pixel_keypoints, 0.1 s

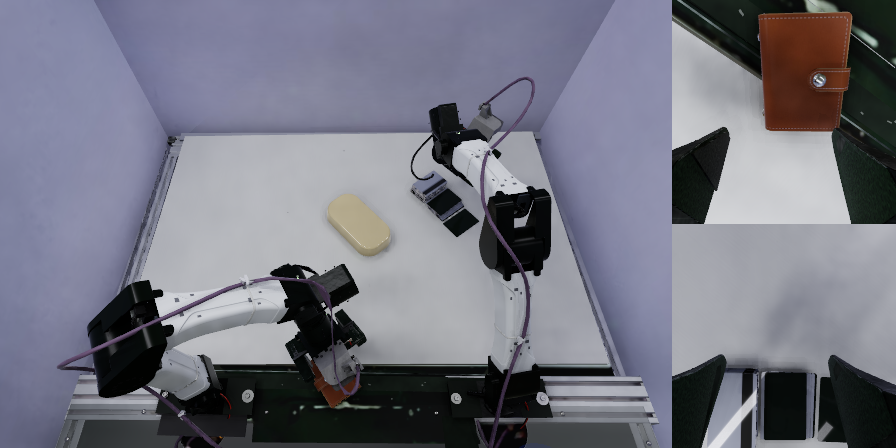R 343 -151 1012, 63 -9 77, 63 65 -43, 86. L -14 267 806, 35 78 52, -83 51 -22, 85. Camera 885, -2 -53 -84

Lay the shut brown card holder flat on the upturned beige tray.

R611413500613397502646434498 L469642498465725486510681498
